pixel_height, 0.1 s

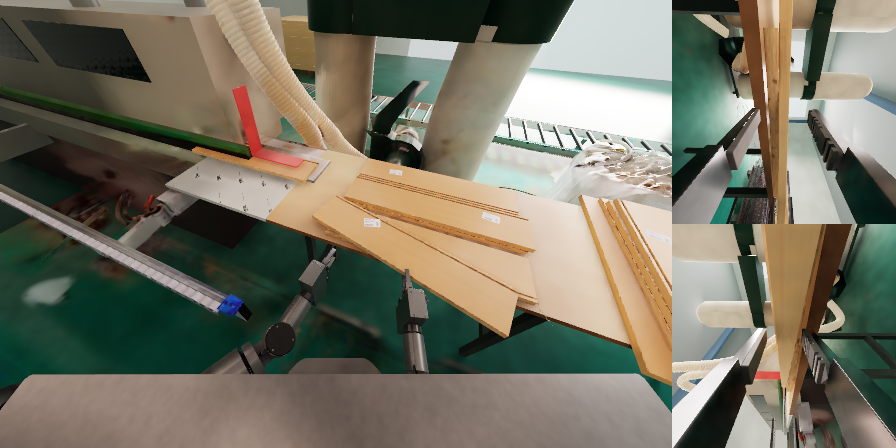R 220 601 323, 11 0 99, 1 100 0, 30. L -8 602 396, 47 -1 88, -1 -100 0, 40. Base. Camera 629, 1 74 67, 100 -1 0

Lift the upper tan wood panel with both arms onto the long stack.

R406271028500505500493 L332256027500500500499 B500500500
